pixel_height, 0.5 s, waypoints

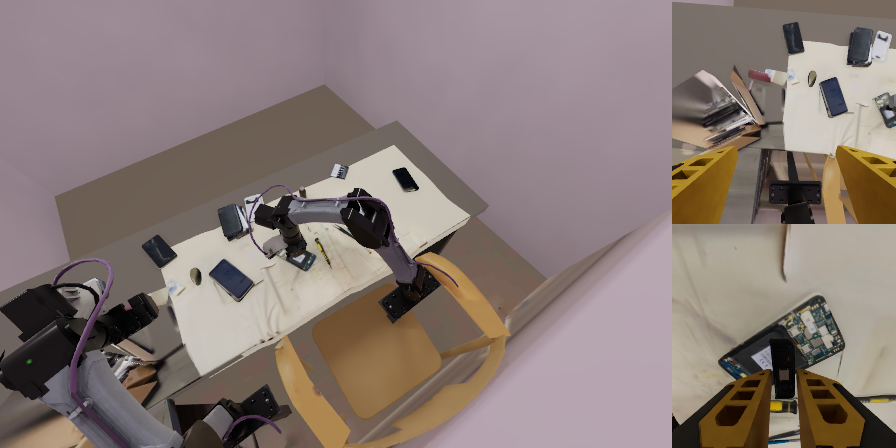R -142 898 446, -1 100 1, -48 -1 88, 19. L -453 629 141, -27 88 38, 80 -1 59, 93. Camera 939, 0 85 52, 100 0 0

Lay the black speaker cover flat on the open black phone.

R296252023499502498495 L123322310
